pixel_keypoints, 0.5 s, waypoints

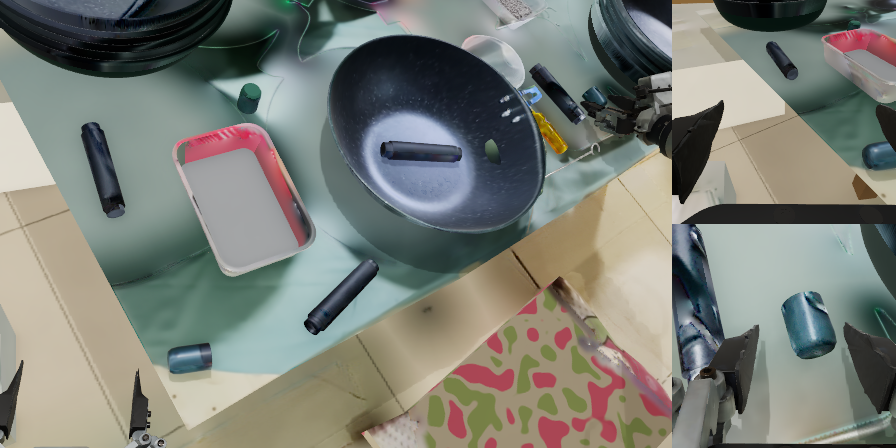R 457 -214 1077, -32 -45 83, 94 -23 24, 53. L -226 128 547, -13 -73 67, 95 11 30, 92. Camera 701, 30 -45 -84

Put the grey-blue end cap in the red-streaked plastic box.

R808354504749323508767318499
